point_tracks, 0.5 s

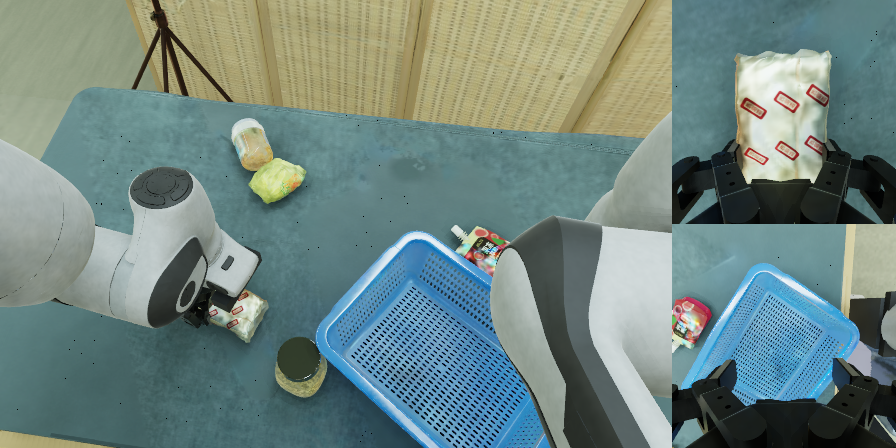R 244 114 571, 2 52 85, -13 85 -51, 85. L -197 127 870, 0 52 86, -43 77 -47, 61. Camera 857, 0 -52 -86
0: (605.3, 281.4, 0.468)
1: (555.5, 284.7, 0.597)
2: (564.4, 376.6, 0.544)
10: (201.7, 268.1, 0.768)
11: (203.9, 321.1, 0.852)
12: (230.1, 280.4, 0.889)

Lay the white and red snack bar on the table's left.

0: (572.4, 284.7, 0.480)
1: (529.6, 287.1, 0.610)
2: (537.7, 377.4, 0.556)
10: (186.1, 276.2, 0.754)
11: (197.0, 318.6, 0.847)
12: (210.7, 297.5, 0.866)
